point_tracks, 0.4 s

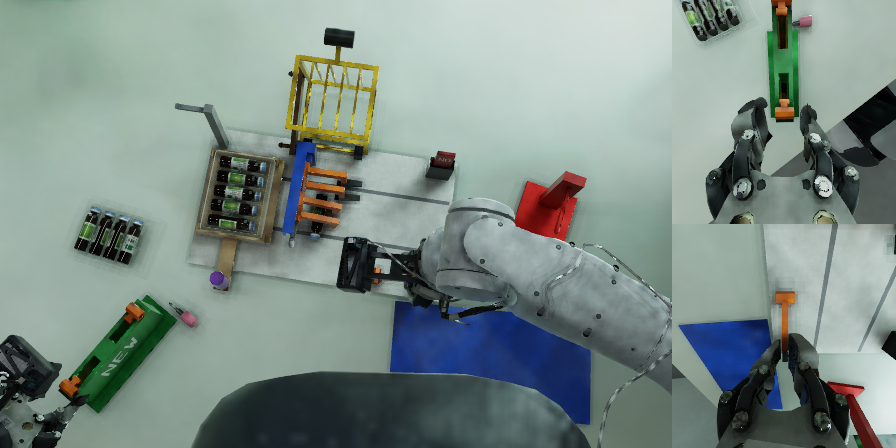R 108 77 983, -20 20 96, 16 -96 23, 9. L -354 217 902, 38 -27 88, 78 60 -15, 38. Camera 1028, 0 -24 -97
0: (440.5, 266.5, 0.868)
1: (410.3, 288.3, 0.980)
2: (413.0, 268.6, 0.987)
10: (-10.9, 440.8, 0.796)
11: (81.2, 404.5, 0.898)
12: (49.1, 376.0, 0.907)

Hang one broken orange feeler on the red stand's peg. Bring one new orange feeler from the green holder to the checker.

0: (441.3, 265.7, 0.866)
1: (410.2, 292.2, 0.976)
2: (414.2, 263.0, 0.986)
10: (-11.0, 440.7, 0.796)
11: (81.2, 404.6, 0.898)
12: (49.1, 375.9, 0.907)
